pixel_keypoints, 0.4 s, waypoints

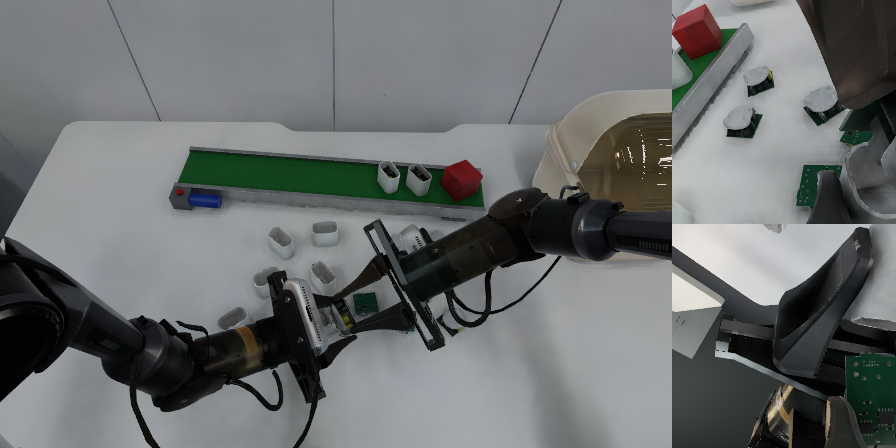R 21 105 535, -85 46 25, 47 88 -4, 37. L 5 133 594, 78 -12 61, 34 91 -25, 47. Camera 677, 0 -58 -82

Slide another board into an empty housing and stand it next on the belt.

R604569506513622502520643505 L426683501506658511500634492
